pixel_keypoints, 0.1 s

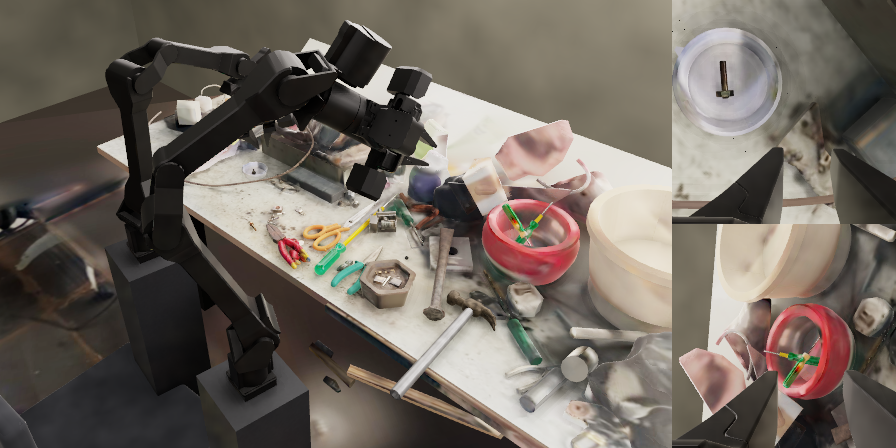R 128 -103 931, 79 32 52, -40 92 5, 24. L -177 -192 1552, 17 61 78, 98 -20 -5, 18. Camera 872, 0 -80 -59

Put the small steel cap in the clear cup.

R524344500595370500581417500 L445330485465385485447388487
